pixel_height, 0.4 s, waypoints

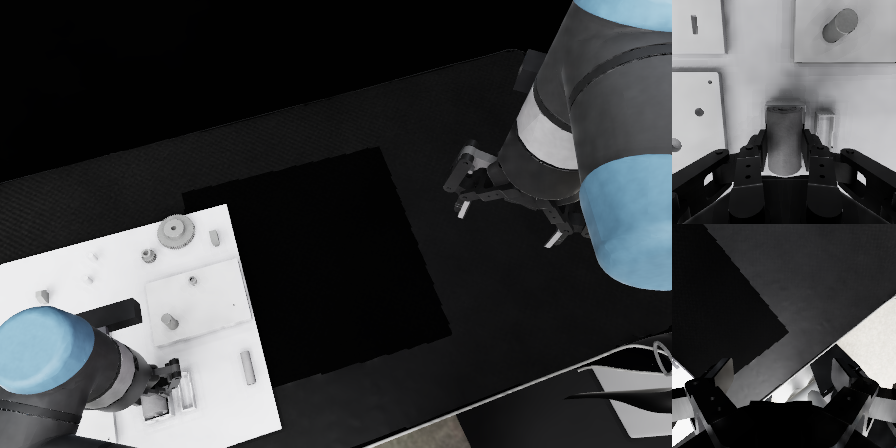R 180 473 235, 1 100 -3, 93 -1 -38, 85. L -263 726 96, 0 100 0, 95 0 31, 30. Camera 775, 0 90 44, 100 0 0

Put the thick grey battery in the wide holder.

R506223301 L149393046500500500470
